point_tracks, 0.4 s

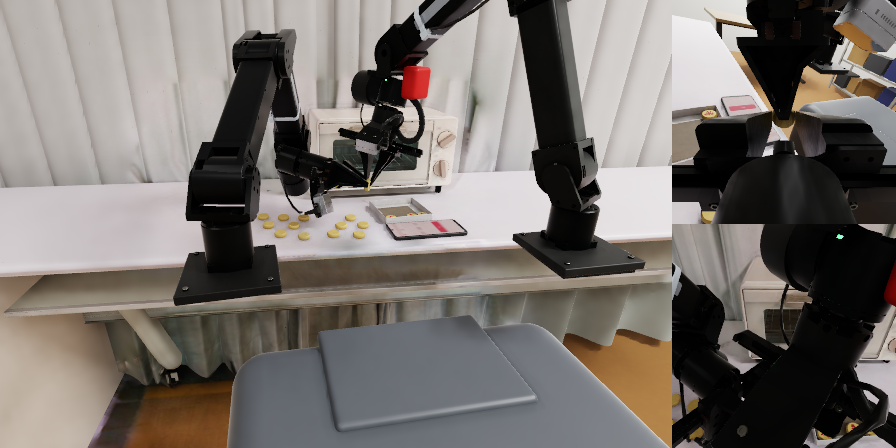R 68 -90 795, -25 94 24, 90 32 -29, 8. L 58 -85 797, 90 32 -29, -35 15 -93, 25. Camera 352, 0 -92 -40
0: (386.4, 120.3, 0.766)
1: (363.3, 177.5, 0.799)
2: (376.2, 181.5, 0.791)
10: (312.4, 166.4, 0.832)
11: (361.5, 183.0, 0.777)
12: (367.7, 181.9, 0.818)

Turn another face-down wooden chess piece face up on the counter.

0: (386.8, 120.3, 0.766)
1: (365.0, 177.9, 0.801)
2: (375.2, 181.2, 0.790)
10: (312.5, 166.4, 0.832)
11: (360.3, 183.0, 0.768)
12: (369.1, 181.5, 0.827)
